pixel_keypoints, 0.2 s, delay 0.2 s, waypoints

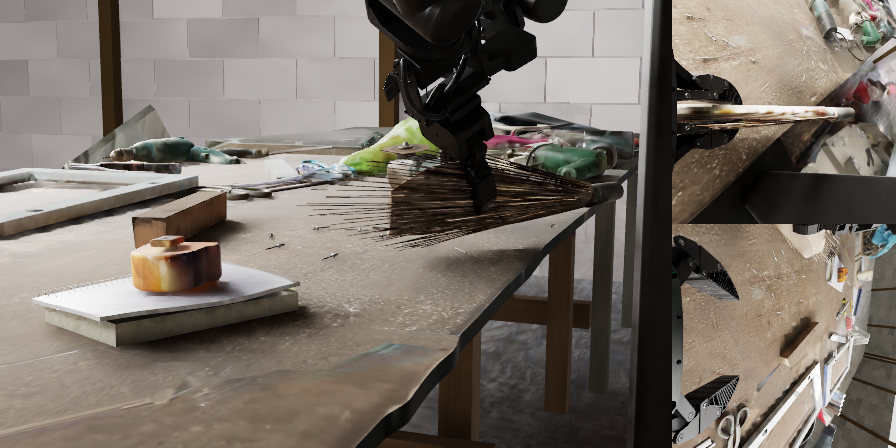R 117 -199 1689, -66 64 -38, -67 -28 69, 101. L 181 -35 1320, 28 67 69, 55 47 -69, 19. Camera 243, 0 -99 -16

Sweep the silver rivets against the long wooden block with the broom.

R614260500595333501546312499 L620374500644479505634468495
